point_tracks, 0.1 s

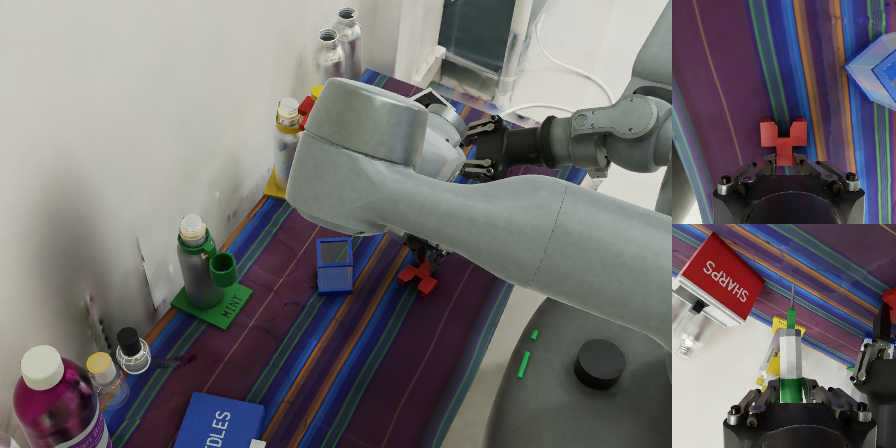R 131 -96 1250, -84 5 53, -12 95 -29, 25. L 136 61 1301, 12 49 86, -79 -47 38, 17. Camera 1068, 0 -62 -78
0: (508.6, 148.3, 1.185)
1: (429.9, 142.1, 1.256)
2: (426.9, 171.3, 1.243)
10: (425.4, 225.4, 1.198)
11: (417.6, 259.3, 1.308)
12: (438.8, 271.7, 1.294)

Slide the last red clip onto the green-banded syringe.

0: (508.6, 148.2, 1.185)
1: (429.0, 150.1, 1.252)
2: (427.7, 163.2, 1.247)
10: (423.7, 214.1, 1.183)
11: (421.9, 251.5, 1.290)
12: (433.4, 258.0, 1.283)
